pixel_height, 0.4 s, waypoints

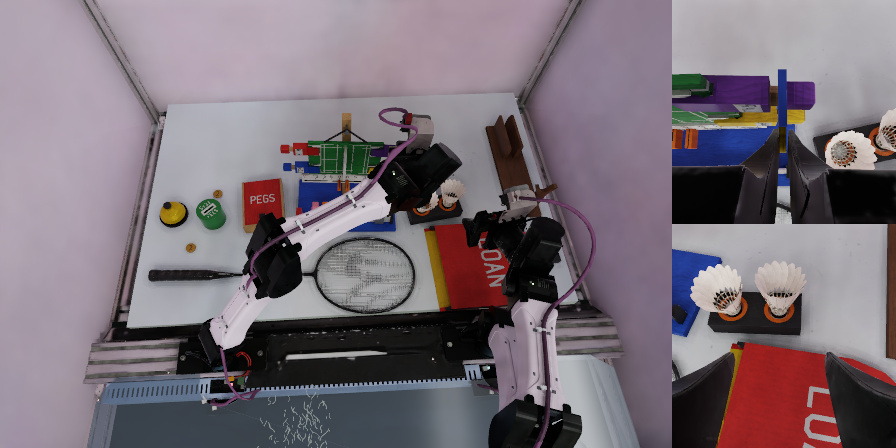R 320 828 453, -25 29 92, 97 6 24, 70. L 135 765 556, 0 46 89, 100 6 -3, 4. Camera 978, -1 88 47, 100 2 0

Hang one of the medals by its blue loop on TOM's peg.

R482207189516494497501 L399163217497497501496
